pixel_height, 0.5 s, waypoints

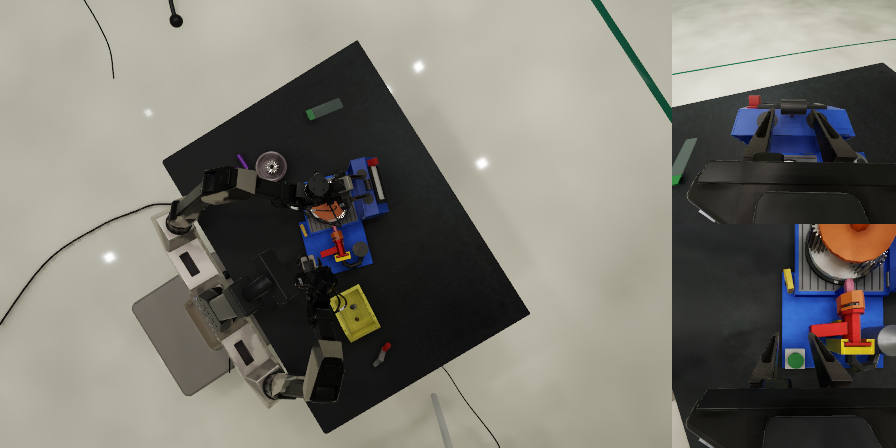R -87 1362 -52, -17 77 62, 97 0 26, 42. L 79 1216 185, 91 34 24, 25 1 -97, 53. Camera 1459, 0 100 6, 100 0 0

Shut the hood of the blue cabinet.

R311262096500500500501 L368185236500500500501
